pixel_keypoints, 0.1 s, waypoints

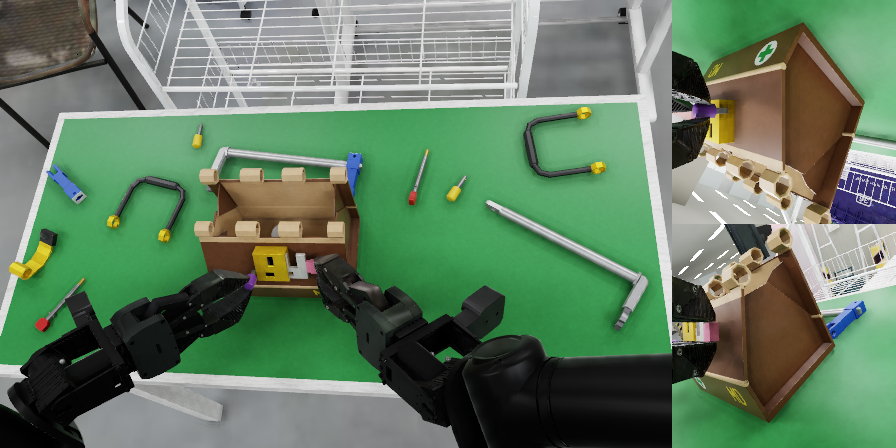R -18 62 822, -58 -43 69, 6 83 56, 16. L -119 81 833, 79 -42 44, -11 -81 -57, 13. Camera 915, -16 -41 -90

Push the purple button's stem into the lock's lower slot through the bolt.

R542643502484561507485580496 L328657500409582505412599495
